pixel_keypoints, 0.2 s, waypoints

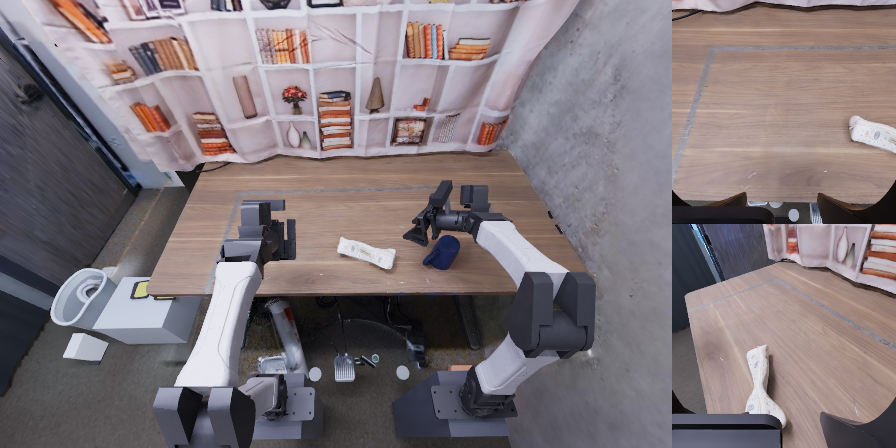R 230 17 821, -78 -7 62, 53 -59 60, 73. L -161 76 733, 0 -9 100, 100 -1 0, 73. Camera 822, -2 -62 -78

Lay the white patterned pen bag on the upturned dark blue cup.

R585505533547537531557509546 L430557500458541500425542500
